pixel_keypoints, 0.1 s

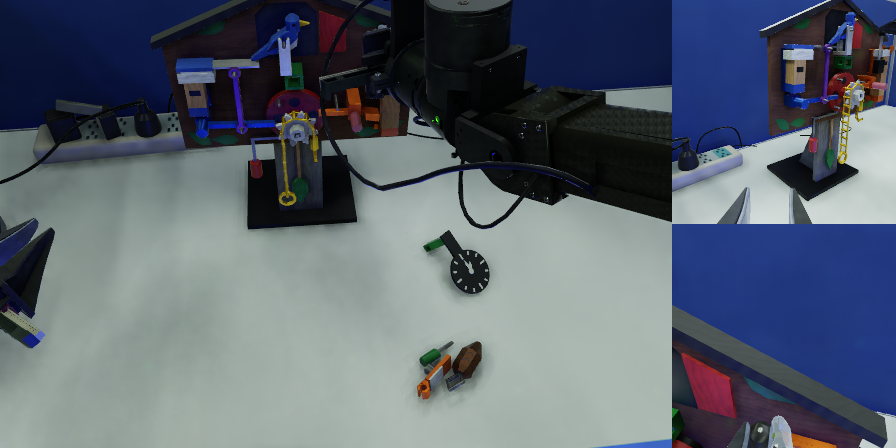R 43 -187 617, -34 -55 76, 94 -28 22, 9. L -284 11 576, 53 -71 46, 85 39 -36, 19. Camera 618, 0 -68 -73

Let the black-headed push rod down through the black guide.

R596297506532233507554225505 L118667500214527501190506498
